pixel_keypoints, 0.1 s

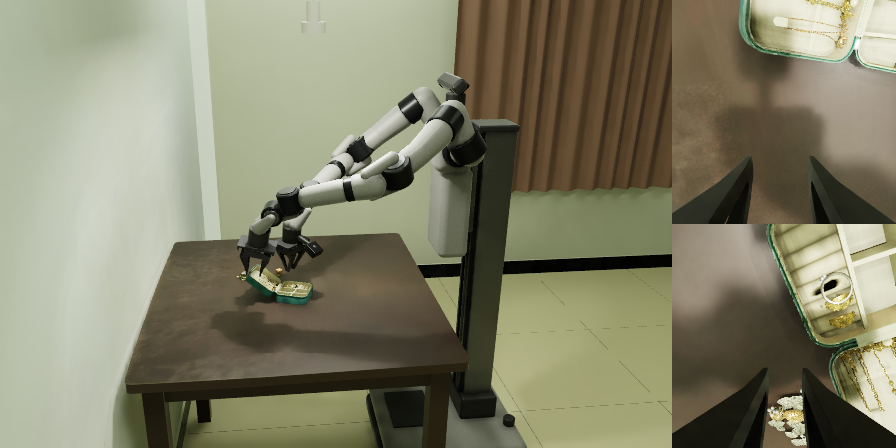R -140 131 1872, -7 91 40, -62 27 -74, 21. L -228 132 1700, -17 88 44, 98 19 2, 34. Camera 831, 0 -94 -34

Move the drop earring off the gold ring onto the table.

R451506513460557512443564510 L434518471443579469420578467
